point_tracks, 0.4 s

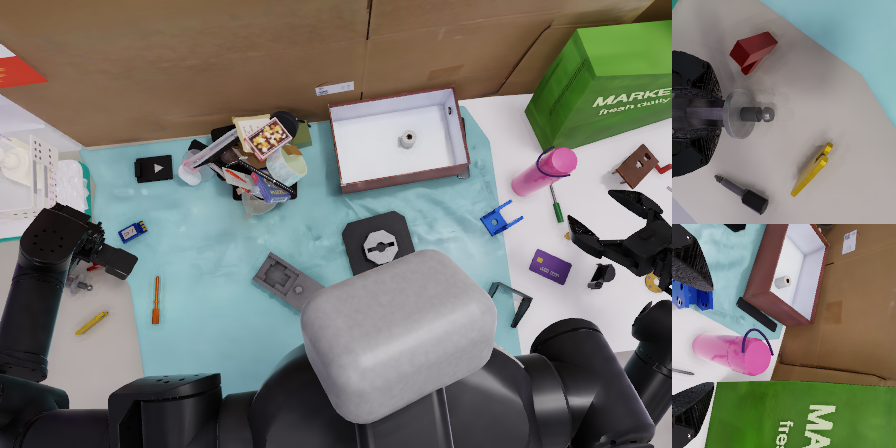R 466 -40 911, -40 -58 71, 86 -50 8, 89. L -605 122 1082, -48 48 73, -21 75 -63, 26. Camera 1116, 0 -16 -99
0: (640.4, 241.9, 0.826)
1: (562.0, 217.1, 0.907)
2: (610.3, 188.3, 0.916)
10: (66.0, 255.7, 0.994)
11: (56.2, 288.0, 1.068)
12: (67.8, 270.9, 1.096)

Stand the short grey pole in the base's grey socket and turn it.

0: (591.6, 239.6, 0.828)
1: (516.8, 226.5, 0.906)
2: (545.1, 195.5, 0.918)
10: (67.7, 246.7, 0.930)
11: (74.5, 279.2, 1.020)
12: (79.6, 271.2, 1.032)
